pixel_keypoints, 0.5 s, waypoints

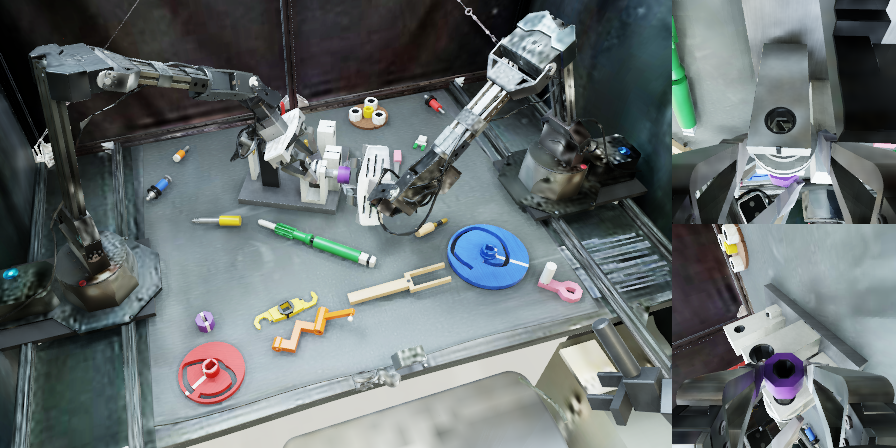R 26 -99 1132, -38 -27 89, -10 96 25, 34. L -42 -111 1137, 53 66 54, 16 -70 69, 48. Camera 864, 0 -67 -74

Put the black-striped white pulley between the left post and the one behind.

R539444499514409500512443498 L446353499483405497476433501
